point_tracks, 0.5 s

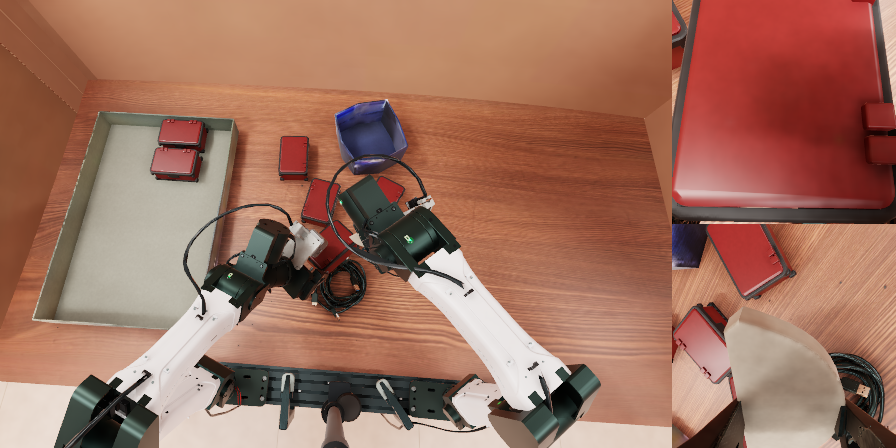R 79 22 715, 0 -3 100, 47 88 2, 45. L -51 89 810, 54 -1 84, 67 61 -43, 72. Camera 893, 1 -33 -94
0: (386.2, 240.5, 0.595)
1: (370.0, 220.7, 0.714)
2: (386.0, 251.0, 0.716)
10: (274.2, 271.9, 0.710)
11: (326.4, 280.0, 0.791)
12: (298.8, 251.7, 0.830)

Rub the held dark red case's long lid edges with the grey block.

0: (361.0, 248.0, 0.600)
1: (351.7, 237.9, 0.719)
2: (357.5, 246.6, 0.720)
10: (270.1, 263.5, 0.716)
11: (324.8, 272.0, 0.780)
12: (312.0, 259.3, 0.814)
